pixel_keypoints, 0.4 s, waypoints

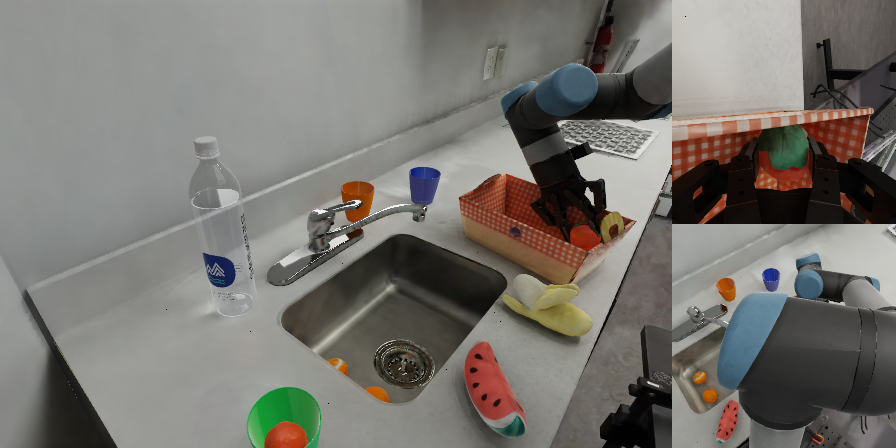R 478 14 746, 40 92 -5, 52 -27 -81, 38. Camera 457, -1 -86 -51

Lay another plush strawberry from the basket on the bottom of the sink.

R707354479728442460739436501
